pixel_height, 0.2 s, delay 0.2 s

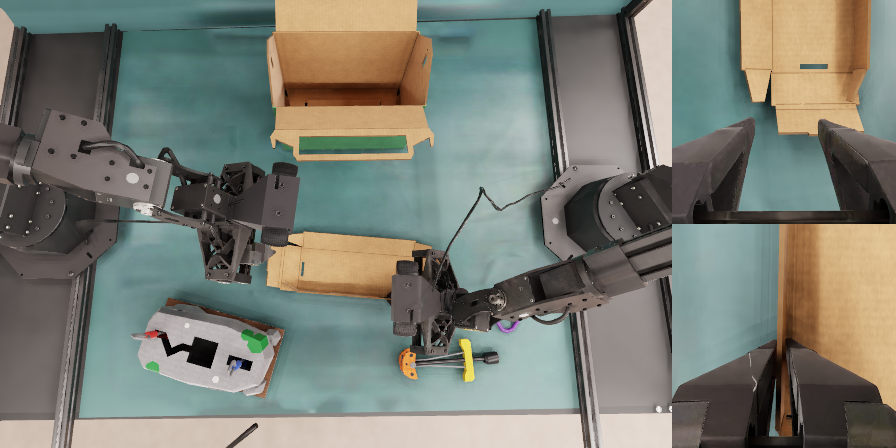R 114 658 2, -53 85 3, 6 0 100, 2. L -82 559 90, 43 90 -10, -8 -8 -99, 35. Camera 681, 2 98 19, 100 -2 0

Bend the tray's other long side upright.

R397298022499500500498 L299237090499497492511
